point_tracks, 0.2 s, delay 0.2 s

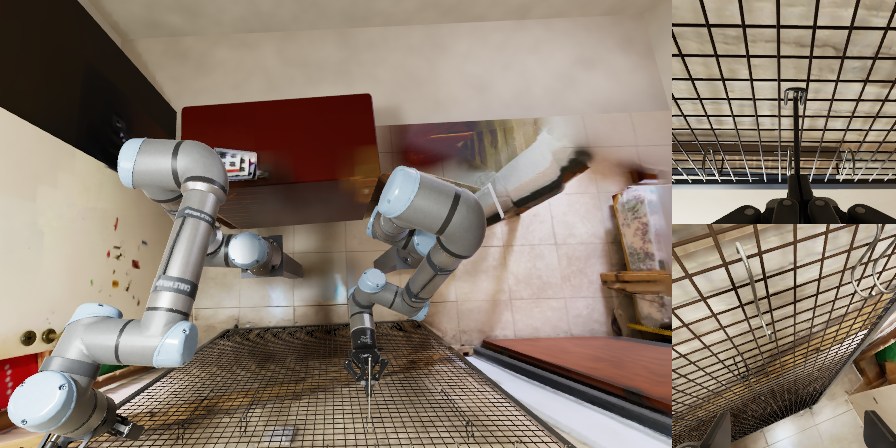R -481 438 734, -17 59 79, -94 -34 6, 88. L 88 449 896, 3 68 -73, 100 -3 2, 4. Camera 2401, 0 -20 -98
0: (94.1, 416.8, 0.639)
1: (138.6, 433.1, 0.731)
2: (94.3, 414.8, 0.737)
10: (364.6, 348.9, 0.984)
11: (373.5, 391.5, 0.897)
12: (364.4, 391.9, 0.896)

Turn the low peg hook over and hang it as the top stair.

0: (94.1, 416.7, 0.639)
1: (138.6, 433.1, 0.731)
2: (94.4, 414.7, 0.737)
10: (365.1, 354.6, 0.975)
11: (373.4, 398.2, 0.888)
12: (365.8, 398.5, 0.887)
